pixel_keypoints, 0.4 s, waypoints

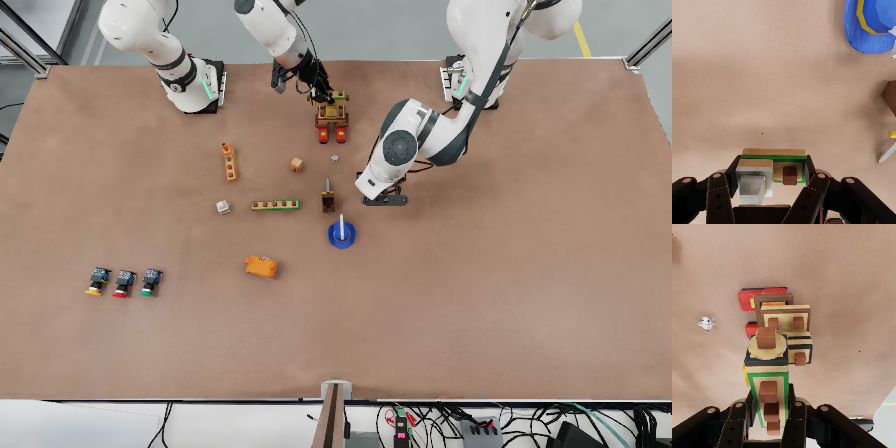R -17 -401 952, 52 28 80, 1 -94 33, 32. L 129 -128 953, 0 7 100, -100 2 0, 64. Camera 928, -2 -33 -94

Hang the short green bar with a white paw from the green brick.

R472271500494314506495306494 L568385496536397473548402493
